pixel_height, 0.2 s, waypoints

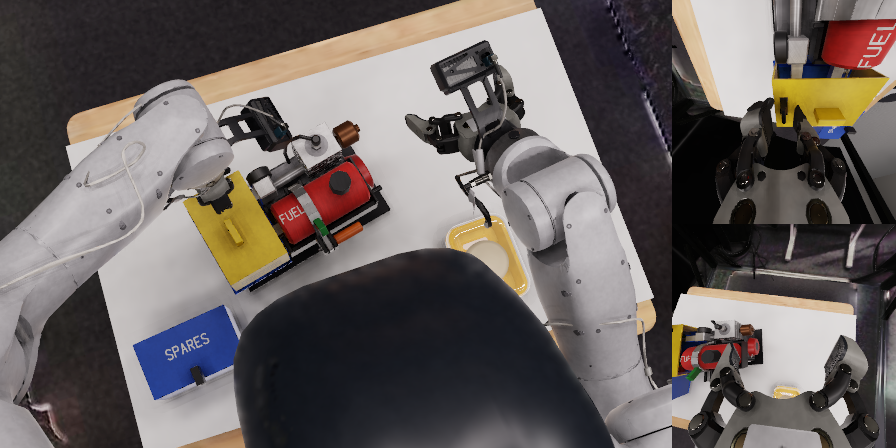R 145 1015 371, -38 60 70, 89 4 45, 121. L -164 1103 269, 0 100 0, 52 0 -86, 24. Camera 1270, 0 98 20, 100 0 0

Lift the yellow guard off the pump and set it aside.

L216191168500500500504
